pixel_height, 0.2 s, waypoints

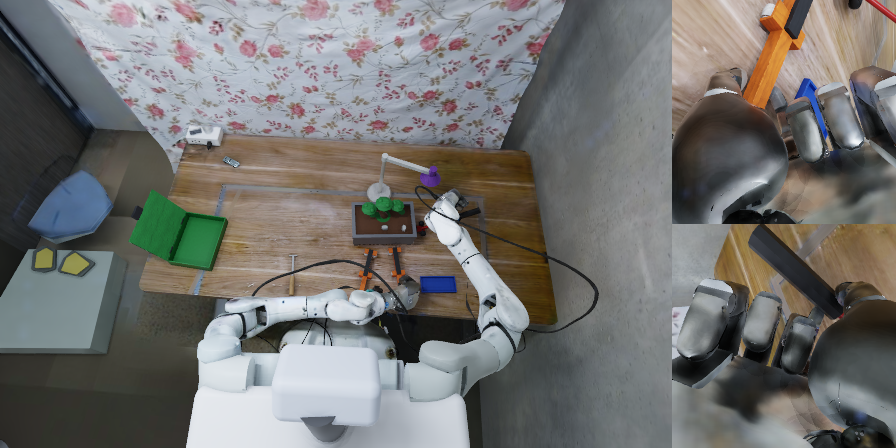R 421 1303 690, 43 90 -9, -8 -6 -99, 18, tips 32 -144 243, 32 -172 242, 29 -143 144, 51 -139 138, 63 -148 117. L 214 1377 439, -4 76 65, 99 -8 15, 30, tips -45 149 229, -42 188 229, -14 157 133, 6 159 130, 24 168 117. Camera 1392, -1 89 46, 100 1 0

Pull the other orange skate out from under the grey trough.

R461217091500500502482t500500500i500500500l500500500 L401290016499499500503t501501500i500499500
